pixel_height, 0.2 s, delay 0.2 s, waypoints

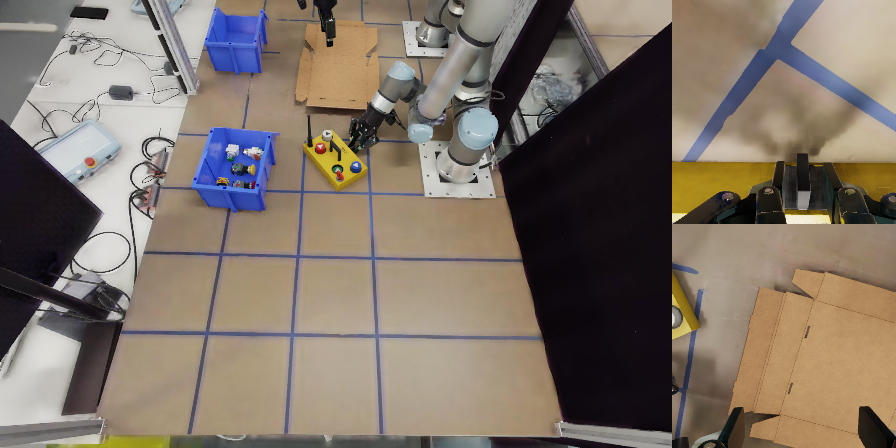R -5 736 1081, 6 100 -1, -23 2 97, 78. L 97 991 830, -46 82 -34, 59 0 -81, 29. Camera 1020, 3 89 46, 100 -3 0

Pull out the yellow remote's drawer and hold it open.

R329048273500498501495 L354148029500500500472
